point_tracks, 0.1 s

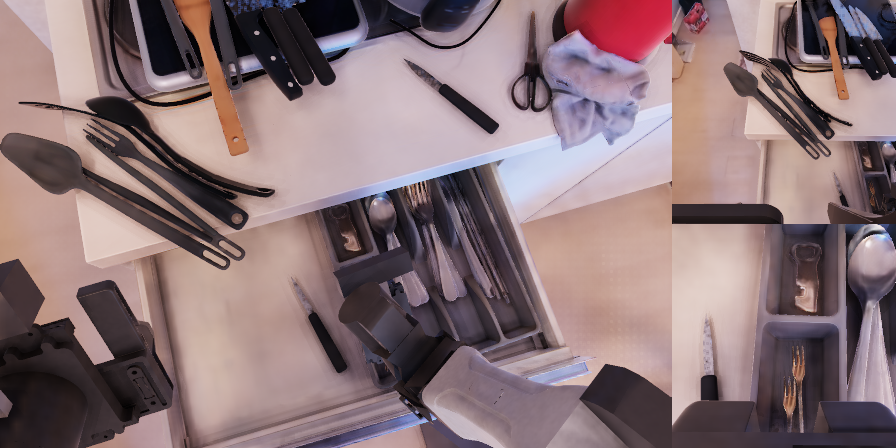R 55 152 722, -24 -21 95, 93 -34 16, 10. L -185 100 384, -21 -48 85, 96 -28 8, 74. Camera 792, 0 -25 -97
0: (403.9, 366.9, 0.608)
1: (364.0, 331.2, 0.719)
2: (382.8, 323.5, 0.724)
10: (57.5, 498.6, 0.282)
11: (158.3, 334.0, 0.388)
12: (38.9, 370.0, 0.381)

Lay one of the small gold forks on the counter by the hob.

0: (404.4, 367.8, 0.611)
1: (365.4, 333.1, 0.723)
2: (384.1, 325.4, 0.728)
10: (57.6, 498.6, 0.282)
11: (158.4, 334.1, 0.388)
12: (39.1, 370.0, 0.381)
